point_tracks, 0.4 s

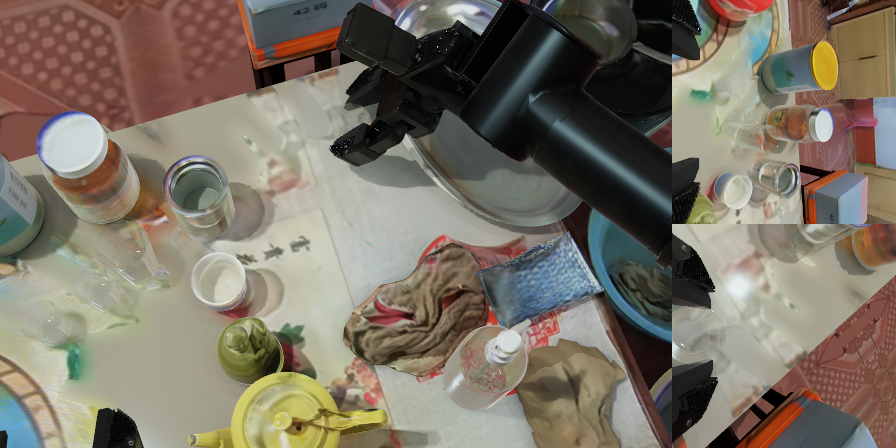R 11 -123 1036, -55 14 82, 26 -91 33, 47. L -255 173 756, -18 -52 83, 98 -20 9, 82. Camera 977, 0 -34 -94
0: (405.0, 98.8, 0.937)
1: (338.1, 148.0, 1.025)
2: (351.9, 101.2, 1.046)
10: (39.1, 524.1, 0.656)
11: (110.7, 402.9, 0.761)
12: (-3.1, 427.7, 0.752)

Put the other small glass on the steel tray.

0: (408.2, 73.7, 0.886)
1: (338.5, 122.7, 0.976)
2: (350.1, 83.3, 0.994)
